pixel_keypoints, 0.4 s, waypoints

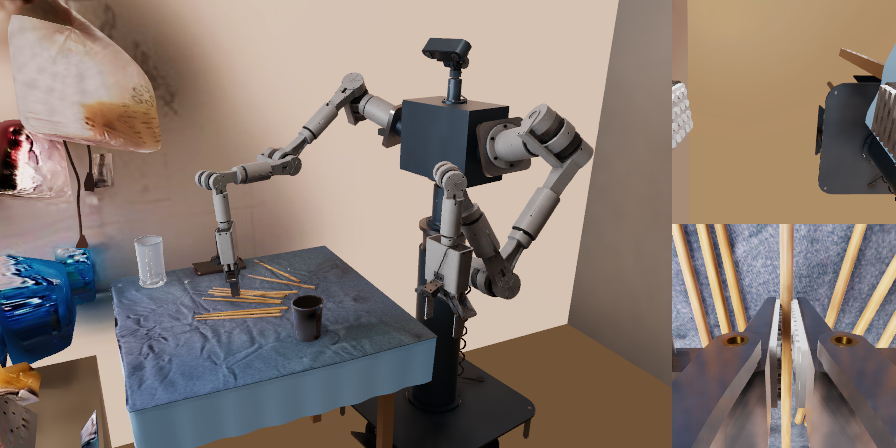R -290 191 1630, 8 94 34, -6 -33 94, 4. L 230 223 1222, -1 94 35, -56 -29 78, 81. Camera 794, 0 -94 -34

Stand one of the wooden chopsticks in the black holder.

R402539470409604458408602453
